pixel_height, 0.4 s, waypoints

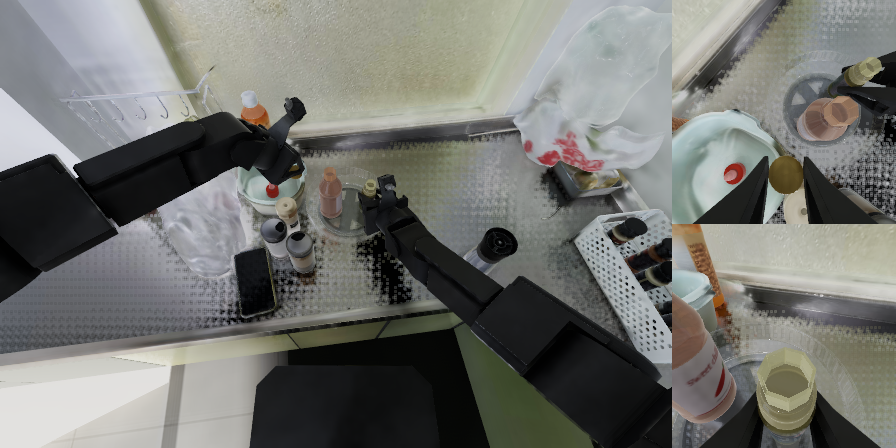R 72 573 403, -40 31 86, 91 1 42, 31. L -83 465 398, 44 81 39, 67 -1 -74, 26. Base. Camera 639, 0 87 49, 100 0 0

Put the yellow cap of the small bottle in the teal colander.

R367196063500500499469 L286163141496491505474
